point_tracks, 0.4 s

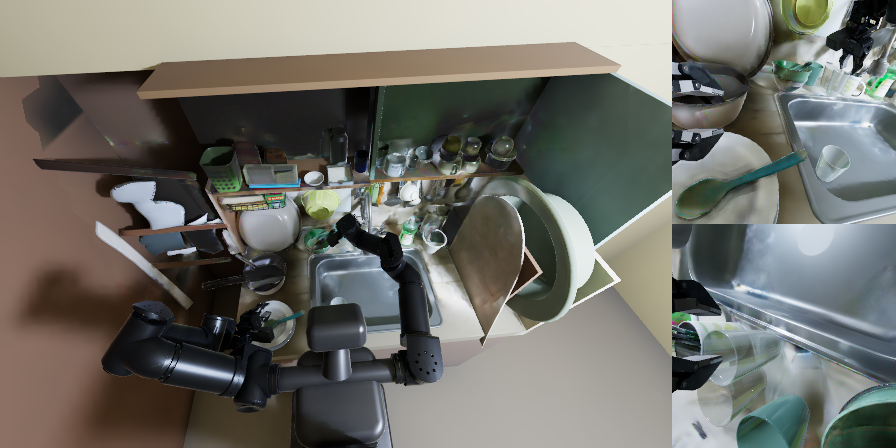R 119 76 1333, 35 37 86, -45 -74 50, 43. L -290 353 1071, 35 -24 91, 11 97 22, 35. Camera 1343, -1 -63 -78
0: (352.2, 230.5, 1.230)
1: (362.1, 243.4, 1.318)
2: (356.1, 234.1, 1.349)
10: (246.9, 326.6, 0.962)
11: (267.1, 315.1, 1.077)
12: (264.9, 303.2, 1.065)

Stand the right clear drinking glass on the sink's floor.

0: (354.3, 232.3, 1.247)
1: (363.9, 245.0, 1.334)
2: (358.0, 235.8, 1.366)
10: (246.9, 326.7, 0.963)
11: (267.1, 315.1, 1.077)
12: (264.9, 303.3, 1.065)
